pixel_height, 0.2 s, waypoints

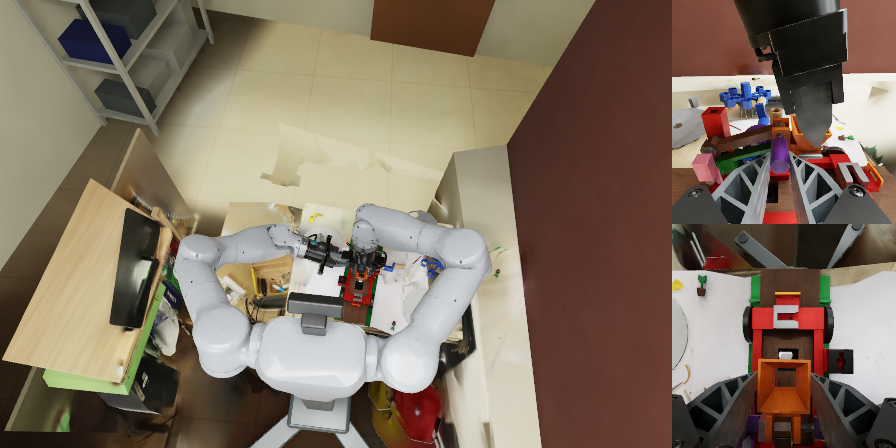R 111 1225 475, -2 96 -27, -98 4 20, 36. L 68 1230 518, 95 26 -19, -20 0 -98, 14. Camera 1355, 2 88 48, 100 -2 0

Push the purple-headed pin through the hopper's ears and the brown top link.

R362274129500500500464 L350263126500500500486
